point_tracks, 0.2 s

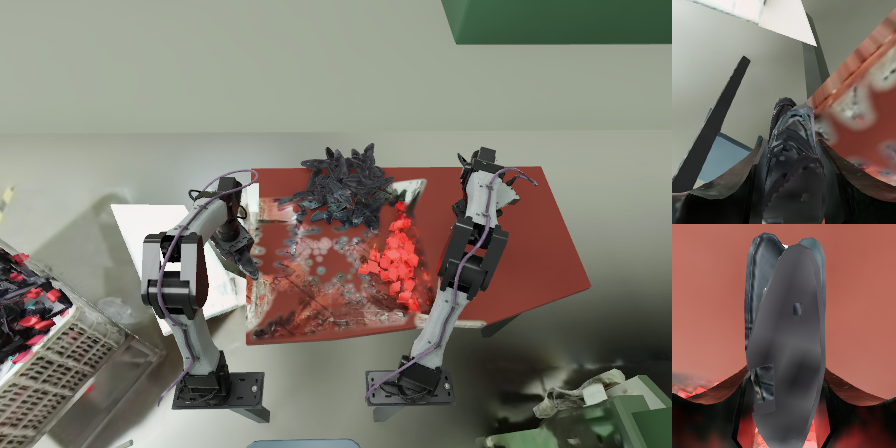R 368 8 1038, 35 45 82, 32 77 -56, 37. L -275 88 1038, -16 44 89, 76 -52 39, 38. Camera 969, 1 -54 -84
0: (462.8, 206.1, 0.939)
1: (460.6, 219.1, 1.053)
2: (470.9, 234.7, 1.022)
10: (235.3, 237.9, 0.932)
11: (247.7, 249.5, 1.049)
12: (230.2, 260.7, 1.027)

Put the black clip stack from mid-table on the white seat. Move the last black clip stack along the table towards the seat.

0: (449.0, 208.5, 0.916)
1: (449.8, 221.5, 1.027)
2: (454.5, 226.7, 1.017)
10: (218.4, 233.0, 0.922)
11: (229.0, 246.0, 1.035)
12: (222.7, 249.9, 1.029)
